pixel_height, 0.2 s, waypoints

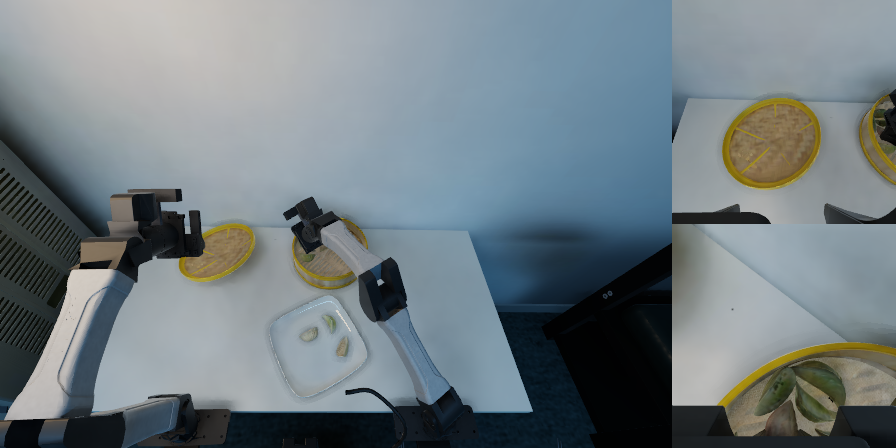R -65 853 585, -33 84 43, 77 -2 63, 25. L -341 595 408, -2 67 75, 100 -1 3, 74. Camera 893, 2 77 63, 100 -3 0

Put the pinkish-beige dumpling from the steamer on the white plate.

R311249041499501499494 L187247299500500500500
